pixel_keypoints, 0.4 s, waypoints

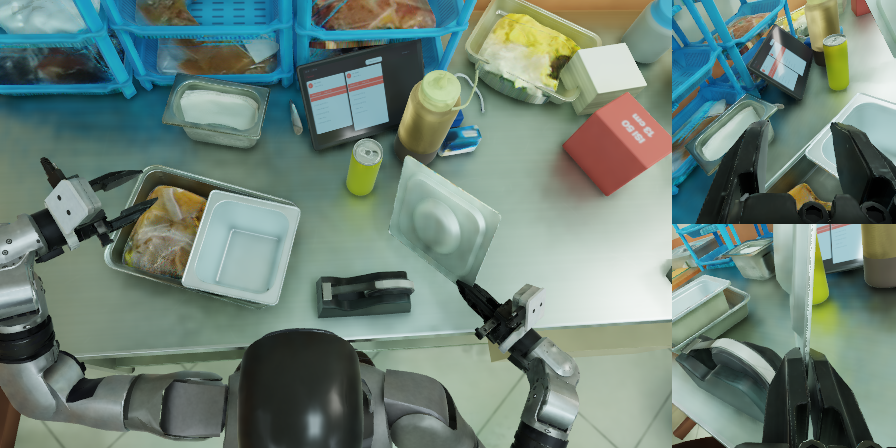R 198 94 772, -64 -66 41, 74 -38 55, 2. L -256 -47 657, 74 -44 51, 50 87 2, 35. Camera 862, 7 -35 -93

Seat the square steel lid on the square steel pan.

R675636441604563462612550448 L261467494360466511352411501
